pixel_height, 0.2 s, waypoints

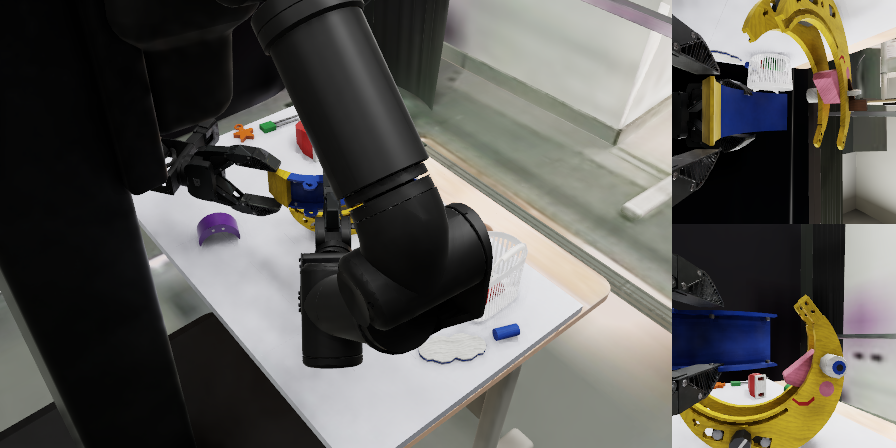R -5 733 876, -3 0 100, 1 100 0, 61. L -89 733 883, 96 0 -27, 0 -100 0, 79. Camera 898, 0 68 73, 100 0 0

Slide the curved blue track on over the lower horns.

R331190164500500500459 L280186165501500500460
